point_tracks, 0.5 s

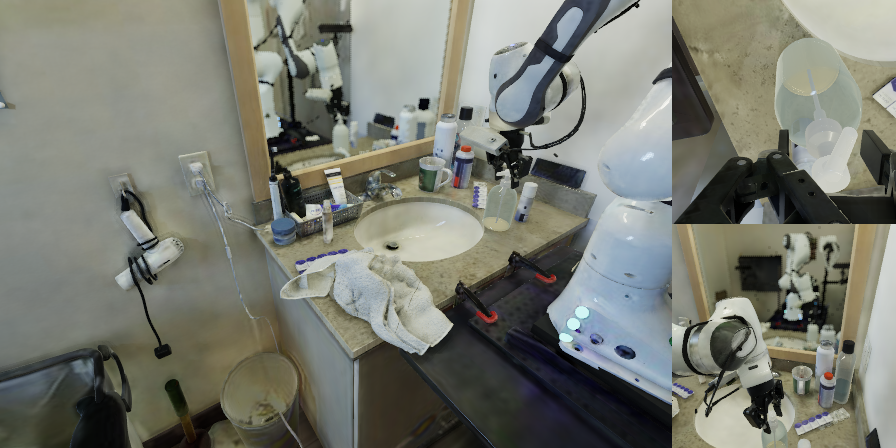R 477 -121 911, 28 77 57, -32 -49 81, 56. Camera 523, -3 -85 -52
0: (507.6, 141.4, 0.843)
1: (517.1, 186.0, 0.881)
2: (496.9, 175.8, 0.942)

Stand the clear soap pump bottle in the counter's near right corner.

0: (506.8, 140.9, 0.843)
1: (509.3, 181.8, 0.902)
2: (503.5, 178.9, 0.920)
